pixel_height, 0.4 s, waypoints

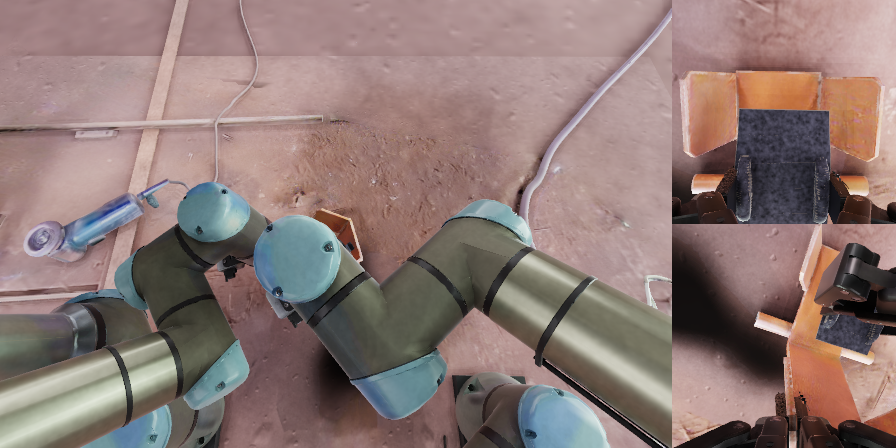R 3 569 153, 12 97 22, -56 -11 82, 6. L -86 660 195, 24 97 6, -22 0 97, 61. Camera 746, -1 91 41, 100 1 0

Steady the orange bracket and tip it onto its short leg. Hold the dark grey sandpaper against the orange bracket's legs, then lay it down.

R340276177501500499494 L302269061500501501474
